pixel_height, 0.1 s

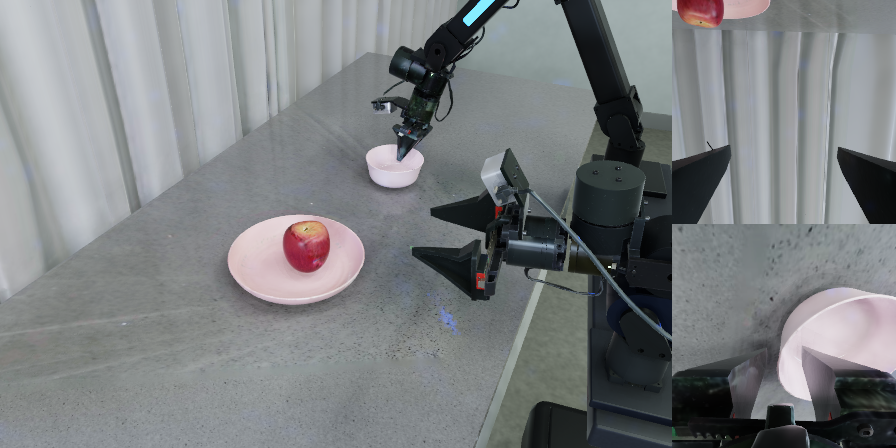R 145 593 1108, -29 96 -3, -44 -16 -88, 32. L 110 393 542, -92 13 36, -36 0 -93, 85. Camera 628, 0 57 82, 100 0 0

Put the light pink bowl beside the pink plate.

R402156028501501500468
